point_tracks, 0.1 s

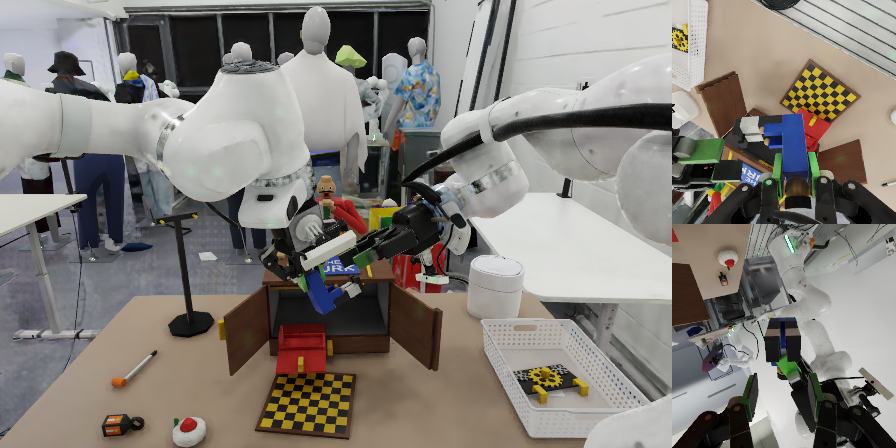R 27 62 729, -83 45 -34, 37 -1 -93, 55. L -41 88 697, 17 78 60, -83 44 -34, 25. Camera 623, -1 -94 -33
0: (406.4, 228.8, 0.769)
1: (343.5, 259.0, 0.764)
2: (361.5, 262.0, 0.694)
10: (294.5, 220.5, 0.625)
11: (299.2, 284.9, 0.689)
12: (322.6, 271.6, 0.705)

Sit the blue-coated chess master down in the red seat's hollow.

0: (409.2, 227.4, 0.771)
1: (346.5, 257.5, 0.765)
2: (364.9, 260.2, 0.695)
10: (294.6, 220.4, 0.625)
11: (305.9, 281.0, 0.694)
12: (316.3, 275.1, 0.701)
